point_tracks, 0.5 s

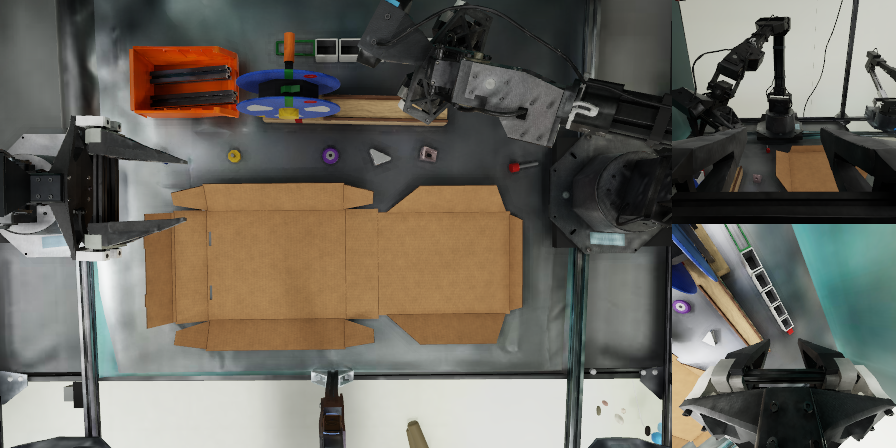R 136 -239 715, -5 -43 90, 46 -81 -36, 49. L -179 -36 533, 100 2 0, -2 100 3, 54. Camera 864, 1 3 -100
0: (451.6, 71.2, 0.607)
1: (417.8, 80.3, 0.727)
2: (443.1, 36.0, 0.702)
10: (58.5, 188.7, 0.533)
11: (169.7, 225.0, 0.534)
12: (170.2, 156.4, 0.532)

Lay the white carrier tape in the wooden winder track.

0: (424.8, 26.2, 0.639)
1: (404.8, 66.3, 0.763)
2: (414.0, 19.3, 0.751)
10: (58.6, 188.7, 0.533)
11: (169.8, 225.0, 0.534)
12: (170.3, 156.4, 0.532)
